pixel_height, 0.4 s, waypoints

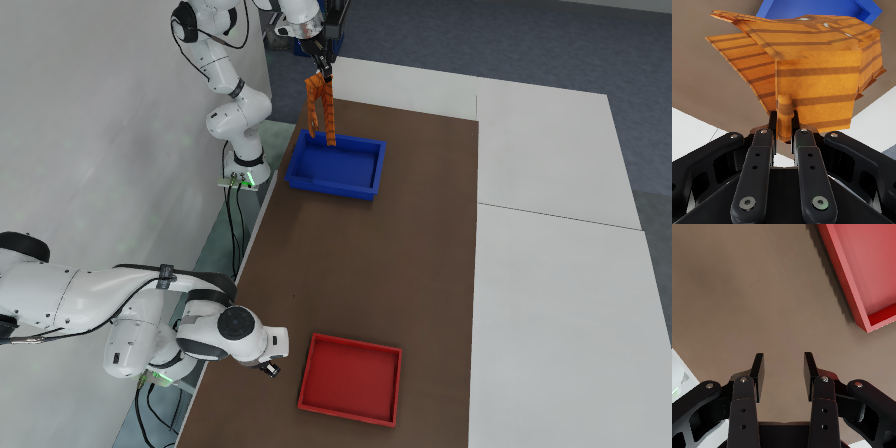R -192 1102 251, 0 100 0, 79 0 -62, 37. L -23 763 1013, 27 96 10, -39 2 92, 14. Camera 1270, 1 84 54, 100 -1 0

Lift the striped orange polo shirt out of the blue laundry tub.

R262365167500500500501 L328078493505496493486
